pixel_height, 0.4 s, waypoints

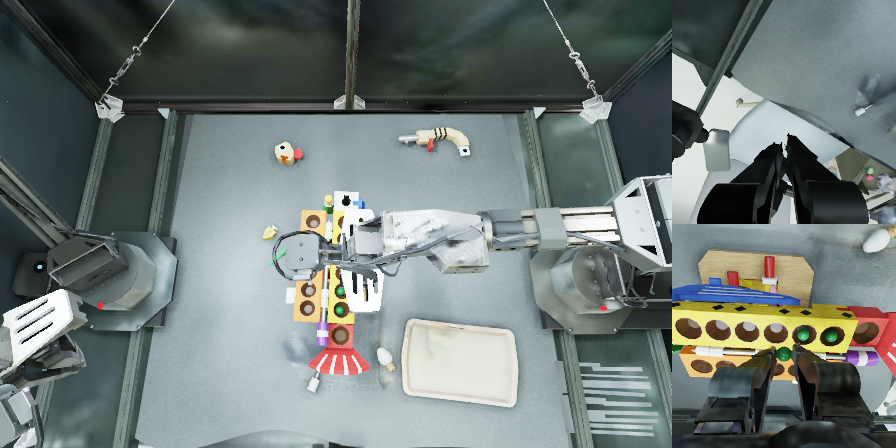R 17 649 131, -24 97 0, 1 0 -100, 12. L -327 513 -8, 18 95 -25, 82 0 57, 0. Camera 828, 0 95 32, 100 0 0

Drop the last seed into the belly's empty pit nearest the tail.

R344269166500502501488 L073363316
